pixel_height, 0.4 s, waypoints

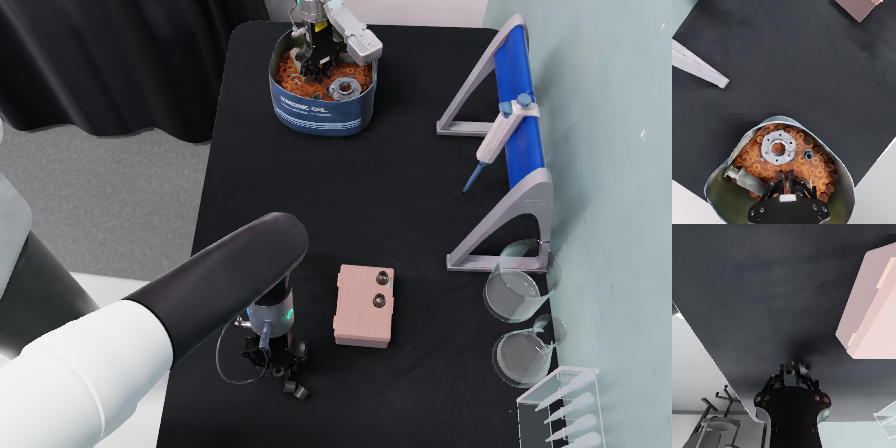R -85 848 222, -2 98 -21, 100 0 -9, 19. L -25 806 754, 5 100 -7, -81 0 -58, 10. Camera 888, 0 88 48, 100 0 0

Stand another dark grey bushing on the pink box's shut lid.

R278365050500499500481 L322074082500500500499
